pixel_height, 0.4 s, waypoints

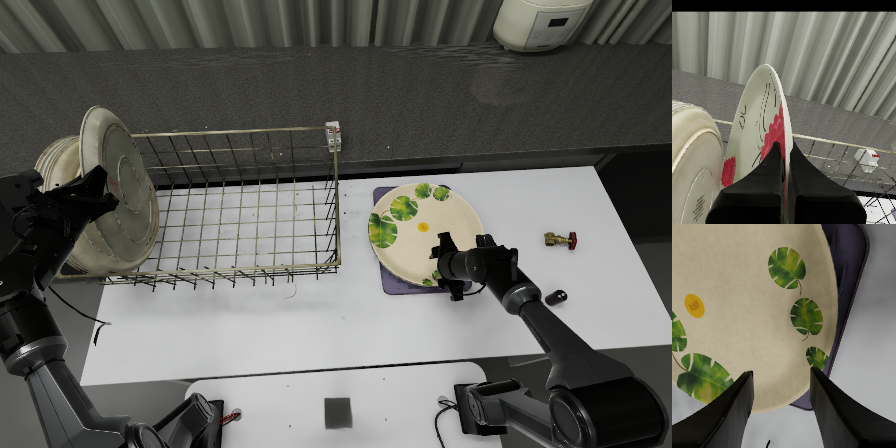R 232 767 294, -12 94 33, 16 35 -92, 40. L -394 466 338, 5 21 98, 97 -24 0, 3. Camera 865, 0 88 47, 100 0 0

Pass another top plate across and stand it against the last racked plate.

R443277065489502491501 L102180379496503481497
